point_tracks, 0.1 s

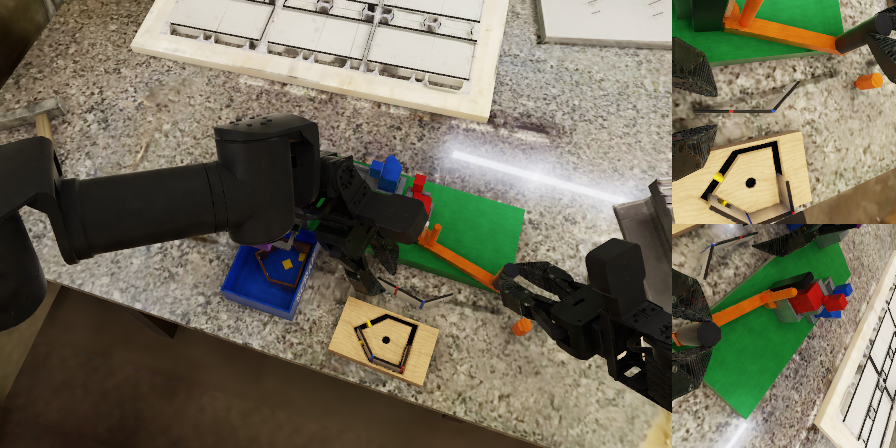R 252 73 744, -38 -30 88, 87 -45 22, 22. L 75 85 798, 40 59 70, -51 78 -37, 28. Camera 796, 0 -43 -90
0: (576.7, 312.5, 0.638)
1: (499.6, 281.9, 0.739)
2: (522.8, 268.2, 0.748)
10: (355.1, 234.0, 0.715)
11: (377.0, 291.9, 0.790)
12: (391.9, 266.4, 0.807)

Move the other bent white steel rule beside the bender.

0: (578.5, 312.0, 0.639)
1: (507.8, 277.9, 0.743)
2: (518.9, 271.4, 0.747)
10: (355.2, 233.9, 0.715)
11: (381.6, 284.2, 0.795)
12: (387.8, 273.6, 0.802)
